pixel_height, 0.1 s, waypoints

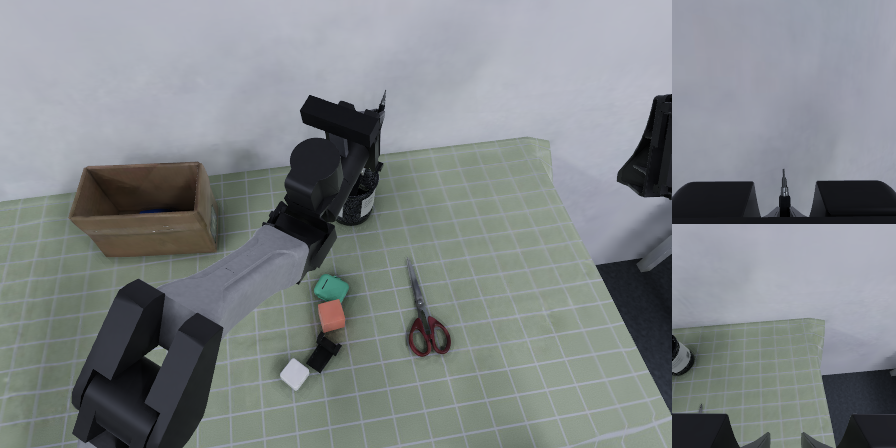R 347 420 329, -6 66 75, 100 2 7, 26. L 63 503 508, 44 -17 88, 89 0 -45, 7. Camera 716, 0 85 53, 100 0 0

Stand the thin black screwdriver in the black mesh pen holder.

R637178296499500500499 L374139170498499500493
